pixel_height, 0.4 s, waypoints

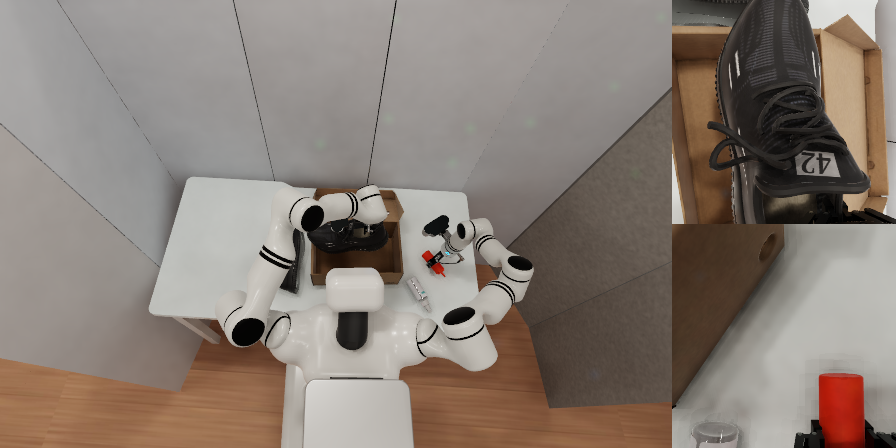R 387 1294 524, -8 99 7, 83 3 56, 35. L 121 1073 572, 8 94 32, 5 -33 94, 6. Camera 1329, 1 88 47, 100 -2 0

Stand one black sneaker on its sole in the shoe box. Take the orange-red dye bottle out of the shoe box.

R433264027500500500493 L374226258498500499494
